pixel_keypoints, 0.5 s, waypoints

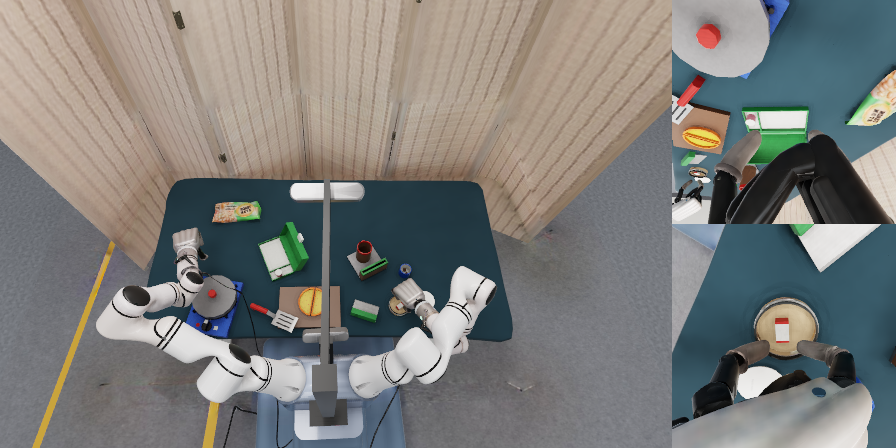R 243 290 1391, 2 47 88, -54 -74 40, 27, tips 14 94 121, 4 121 150, -8 78 94, -25 81 77, -43 76 77. L -457 90 1294, 41 29 86, -39 -80 45, 43, tips 22 91 124, 45 127 144, 34 76 79, 51 74 70, 61 80 51. Camera 1396, 1 -49 -87

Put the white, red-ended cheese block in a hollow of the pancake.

R568606519566626520560614516 L341526500366526502370552498t500500500i500500500
